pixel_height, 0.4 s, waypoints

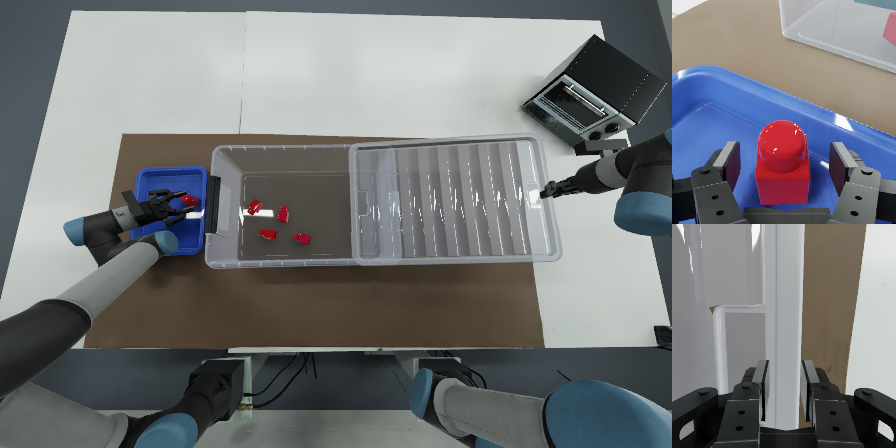R 630 622 198, 7 100 0, 100 -7 3, 20. L -525 824 224, 70 53 47, 56 0 -83, 55. Camera 863, 2 99 17, 100 -2 0

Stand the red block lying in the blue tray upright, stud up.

R552193241500500500481 L179198081500500500499
